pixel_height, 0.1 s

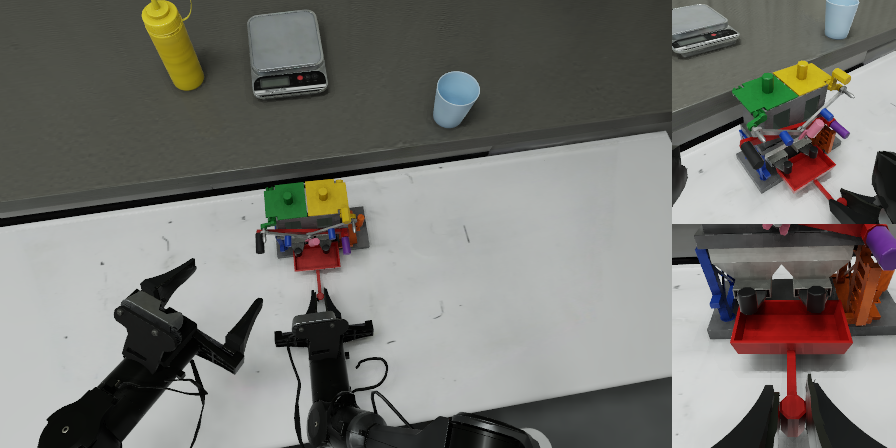R -28 756 174, -12 40 91, 99 2 12, 12. L -150 554 138, 46 37 81, 87 0 -50, 98. Camera 794, 0 92 38, 100 0 0

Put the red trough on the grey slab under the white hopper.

R319288036500499498488 L221290240500500500501
